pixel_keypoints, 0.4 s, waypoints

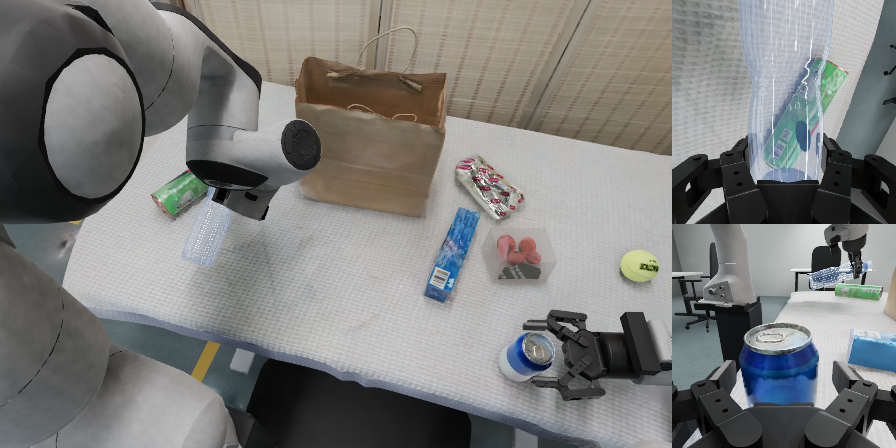R 334 220 738, -98 2 19, 9 -83 55, 85. L -216 -85 863, -52 7 85, -80 -38 -46, 52. Camera 811, 1 -54 -84

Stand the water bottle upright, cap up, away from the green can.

R772695499700741497691645501 L402431455358428441373432432
